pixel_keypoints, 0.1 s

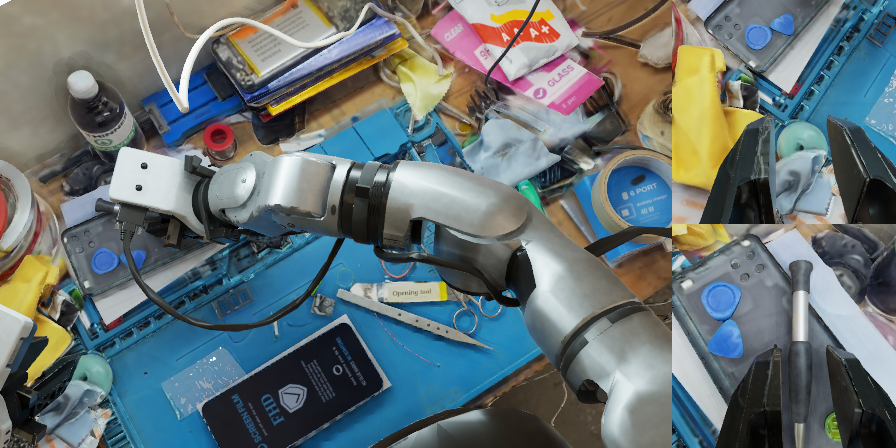R -181 -11 703, -70 8 71, 15 -95 26, 24. L -242 112 604, 27 -31 91, 92 38 -14, 29. Camera 697, 0 -31 -95

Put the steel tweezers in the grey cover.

R390461487313514488324445489 L127814500247711499195674500
